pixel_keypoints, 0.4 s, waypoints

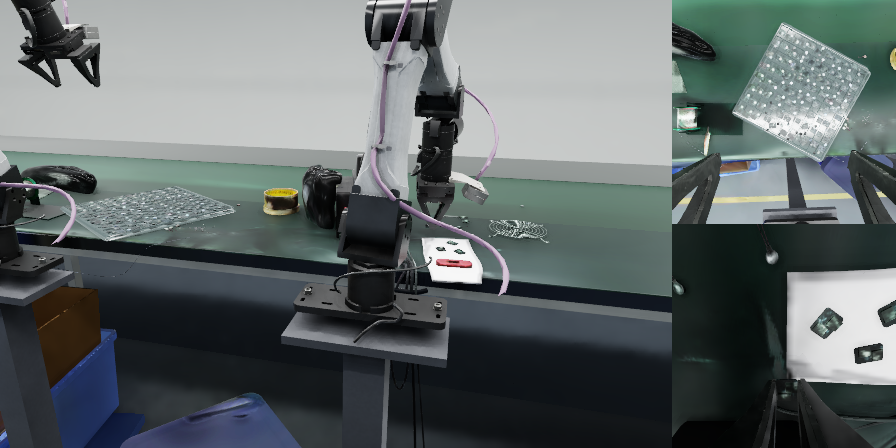R 190 -7 953, 2 92 39, -13 39 -91, 14. L -524 -288 972, 13 70 70, 97 7 -25, 90. Camera 337, 0 -95 -32

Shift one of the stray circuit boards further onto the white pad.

R600409500595492497596501503
